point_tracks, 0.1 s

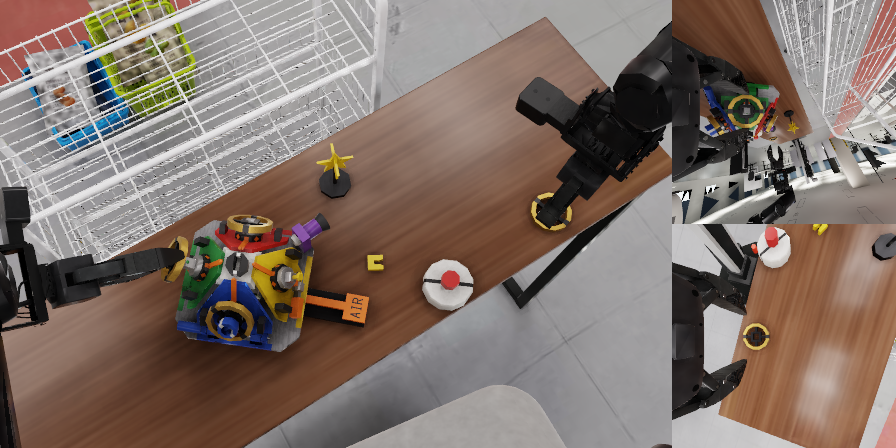R 349 -34 1075, 0 35 94, 67 -69 25, 85. L -227 49 962, 79 -16 59, 56 -20 -80, 64. Camera 1089, 0 -36 -93
0: (587.0, 169.7, 0.963)
1: (540.7, 225.6, 1.062)
2: (580.8, 179.2, 1.089)
10: (86.0, 277.3, 0.891)
11: (184.3, 254.0, 0.928)
12: (161.8, 263.9, 0.995)

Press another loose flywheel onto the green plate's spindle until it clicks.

0: (587.0, 169.7, 0.963)
1: (540.5, 225.7, 1.062)
2: (580.9, 179.2, 1.089)
10: (87.1, 277.9, 0.892)
11: (182.9, 255.3, 0.936)
12: (164.7, 263.7, 0.990)
